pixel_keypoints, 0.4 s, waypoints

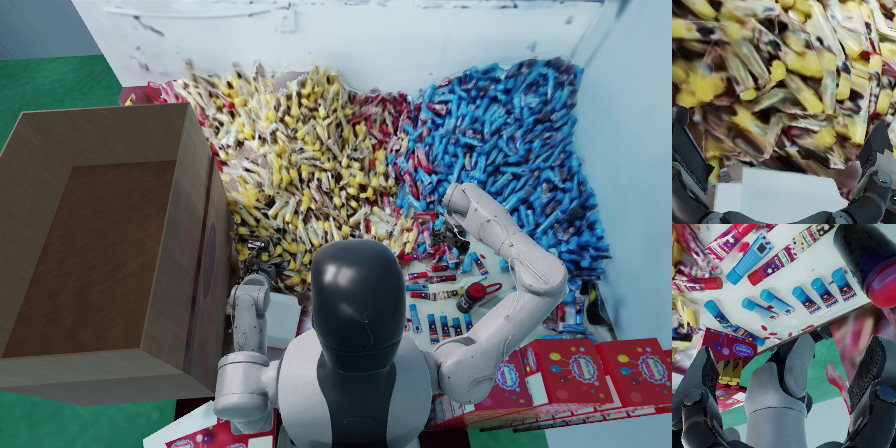R 376 98 1286, 2 68 73, 85 37 -37, 106. L -226 123 1326, 8 -38 92, 100 6 -6, 121. Camera 1410, -1 -52 -85

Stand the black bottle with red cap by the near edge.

R643542486620553497643592484
